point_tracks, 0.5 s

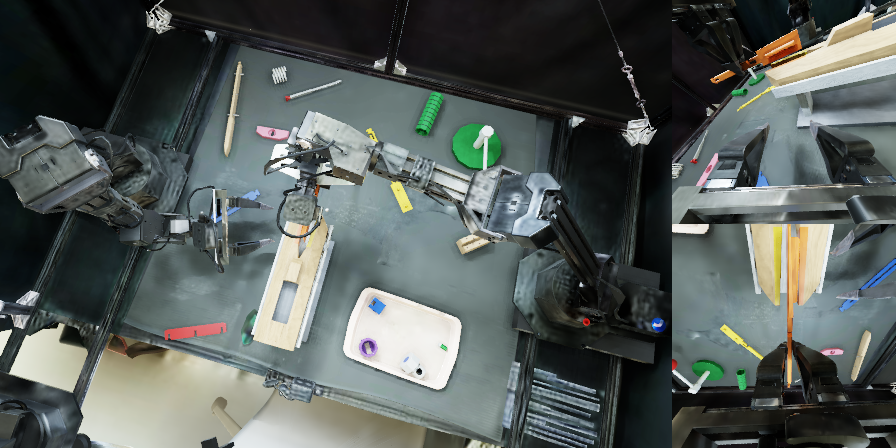R -32 -81 835, 1 26 96, -97 -23 8, 5. L -140 1 898, 97 -2 24, -1 99 12, 61. Camera 936, 0 -25 -97
0: (315.7, 156.5, 0.720)
1: (325.6, 183.6, 0.834)
2: (313.3, 180.7, 0.836)
10: (208.3, 225.5, 0.868)
11: (268.7, 243.6, 0.903)
12: (268.4, 204.9, 0.893)

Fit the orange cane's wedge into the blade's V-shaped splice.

0: (315.3, 159.9, 0.730)
1: (324.0, 186.0, 0.845)
2: (314.1, 183.7, 0.847)
10: (208.3, 225.4, 0.868)
11: (268.7, 243.7, 0.903)
12: (268.4, 204.8, 0.893)
